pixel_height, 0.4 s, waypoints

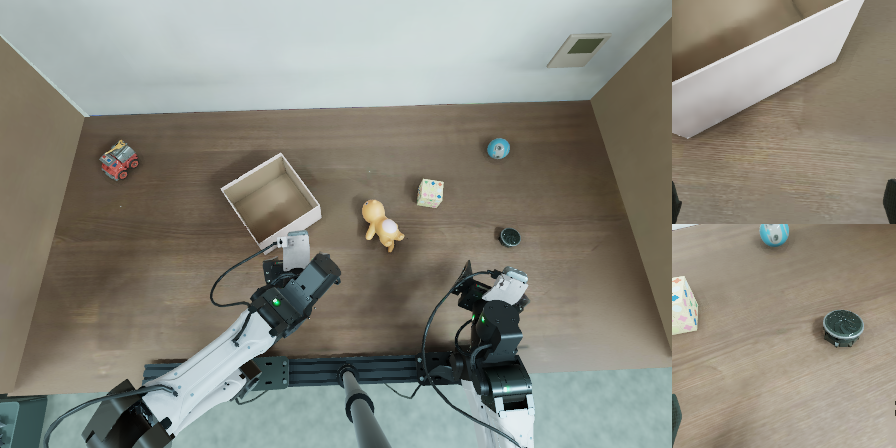R 340 757 143, 33 43 84, 92 4 -39, 94. L -84 775 183, -8 75 65, 99 0 11, 94. Camera 903, 0 94 33, 100 0 0

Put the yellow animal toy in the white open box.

L368220157472466490500
